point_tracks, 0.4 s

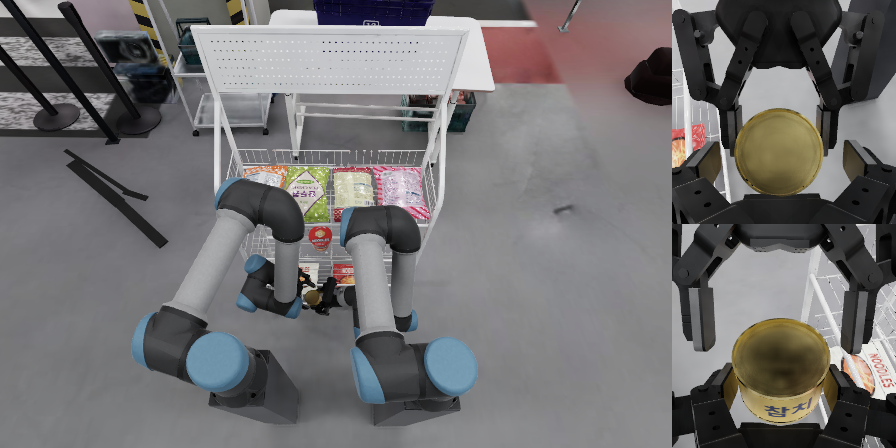R -81 305 1448, -70 21 68, 25 -83 50, 58. L -103 292 1434, 67 52 53, -24 82 -51, 85. Camera 1033, 0 -53 -85
0: (336.8, 297.2, 1.366)
1: (313.4, 308.5, 1.429)
2: (318.7, 290.4, 1.468)
10: (288.0, 283.8, 1.371)
11: (306.5, 309.3, 1.407)
12: (313.8, 284.9, 1.461)

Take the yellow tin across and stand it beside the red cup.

0: (336.8, 297.3, 1.366)
1: (314.8, 303.7, 1.439)
2: (317.3, 295.0, 1.458)
10: (288.6, 283.8, 1.373)
11: (308.5, 304.3, 1.420)
12: (312.9, 289.2, 1.453)
